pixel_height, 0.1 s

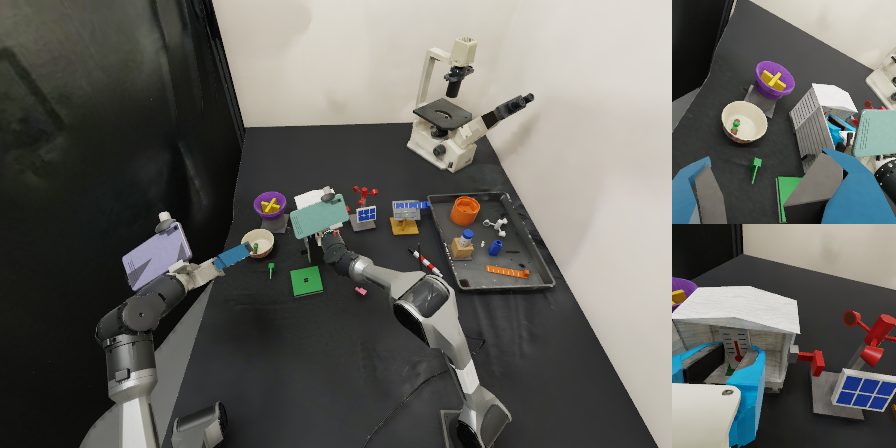R -68 774 701, -25 44 86, 95 -7 31, 32. L -262 589 444, 16 47 87, 88 -46 8, 126. Camera 858, -1 75 66, 100 1 0

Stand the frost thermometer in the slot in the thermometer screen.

R318218084500501500490 L227247268500500500501
